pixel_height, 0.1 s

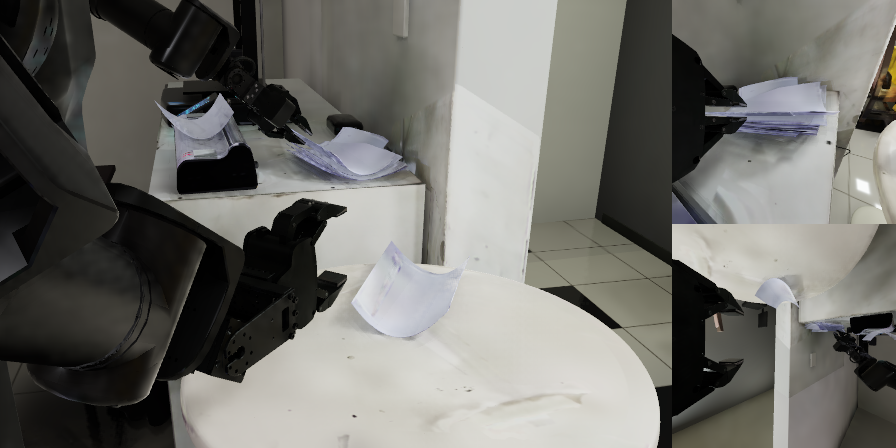R -2 250 617, 51 0 86, 0 -100 -1, 70. L -69 279 1265, 59 64 50, -60 76 -25, 16. Camera 462, 0 35 94, 100 0 0

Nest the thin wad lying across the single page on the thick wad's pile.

R334243212500500500501 L298127202500500500501
